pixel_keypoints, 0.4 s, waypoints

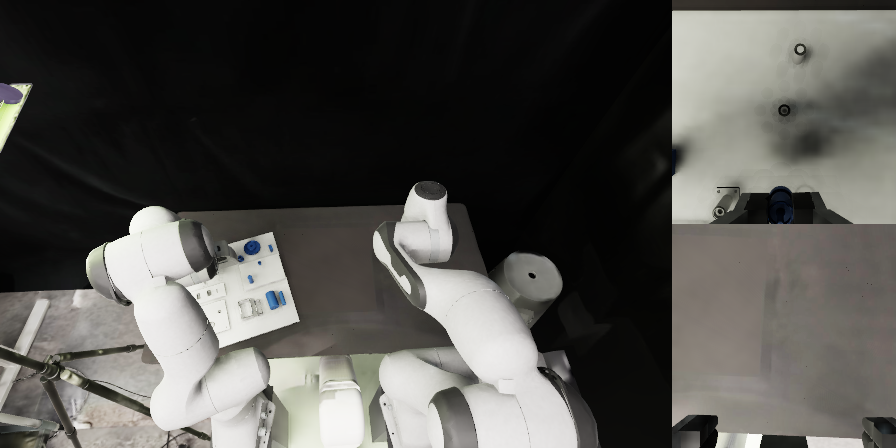R 208 83 1036, 0 56 83, 100 -6 4, 78. L -439 174 1290, -1 56 83, 94 -27 19, 12. Camera 1208, 1 -57 -82

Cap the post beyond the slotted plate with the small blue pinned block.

L354557486369580485363583487
